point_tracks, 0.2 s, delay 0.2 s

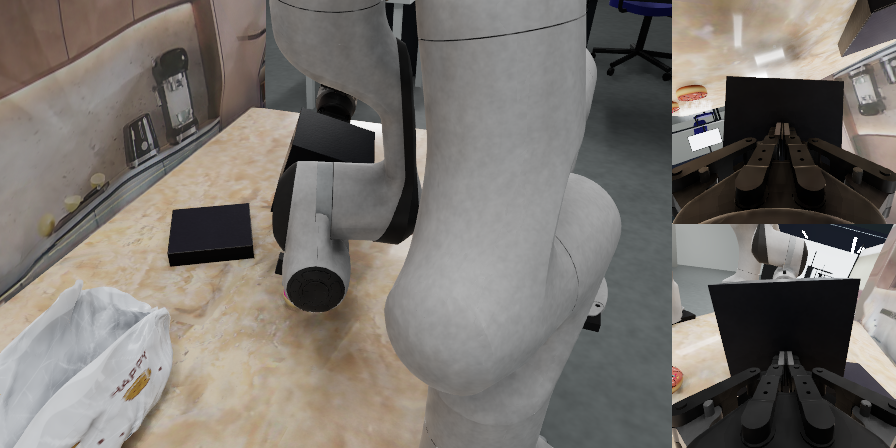R -18 -146 1140, -11 71 -70, -96 -27 -12, 1. L -29 -40 985, -1 -36 93, -96 -26 -12, 1. Camera 631, 0 -84 -55
0: (333.8, 115.5, 1.224)
1: (331.8, 151.9, 1.141)
2: (321.5, 148.8, 1.139)
10: (318.2, 226.5, 0.873)
11: (313.2, 199.2, 0.984)
12: (325.2, 202.5, 0.986)

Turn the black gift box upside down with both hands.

0: (334.1, 119.5, 1.217)
1: (335.7, 160.8, 1.144)
2: (325.5, 160.4, 1.144)
10: (318.5, 224.6, 0.883)
11: (318.3, 206.8, 0.999)
12: (330.0, 207.4, 0.998)
